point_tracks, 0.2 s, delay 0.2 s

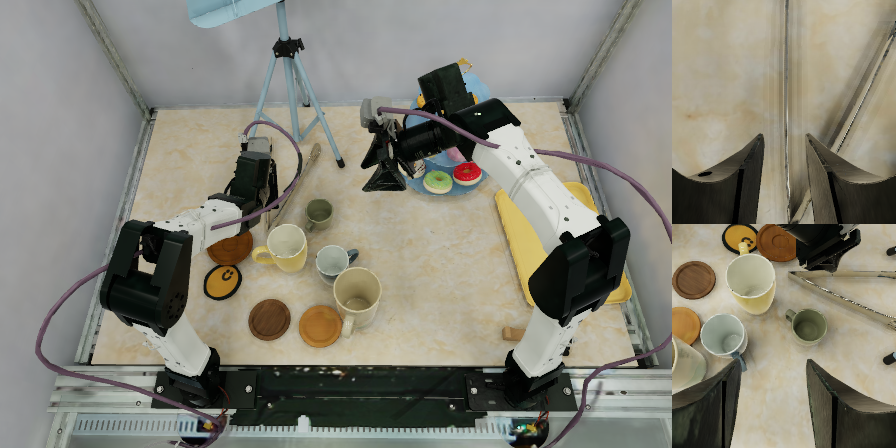R 56 -90 835, -88 26 40, -3 -87 50, 46. L -168 -70 1069, 0 -35 94, 100 -4 -1, 30. Camera 950, -4 -49 -87
0: (430.0, 153.2, 0.787)
1: (367.8, 189.4, 0.819)
2: (365.6, 159.9, 0.851)
10: (255.8, 210.8, 0.957)
11: (274.7, 193.6, 1.069)
12: (253.2, 194.5, 1.069)

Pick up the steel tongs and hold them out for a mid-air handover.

0: (429.1, 153.5, 0.790)
1: (367.3, 189.9, 0.822)
2: (365.0, 160.9, 0.855)
10: (258.7, 216.9, 0.978)
11: (276.4, 198.8, 1.090)
12: (255.4, 200.0, 1.091)
